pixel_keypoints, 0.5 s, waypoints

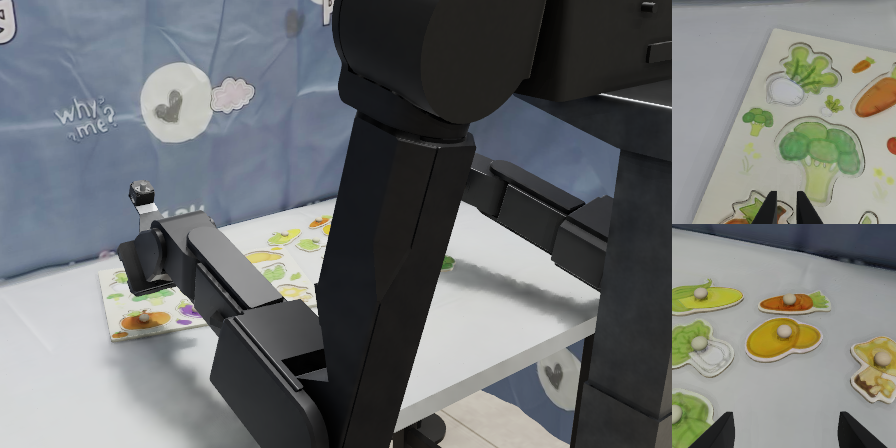R 81 -32 1276, -69 25 68, 60 -33 73, 47. L -260 73 1041, -46 33 83, 81 -22 54, 9. Camera 510, 0 -93 -37

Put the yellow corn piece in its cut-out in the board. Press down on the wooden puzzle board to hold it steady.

R569428524506484509524462516 L302534526295584520273594518
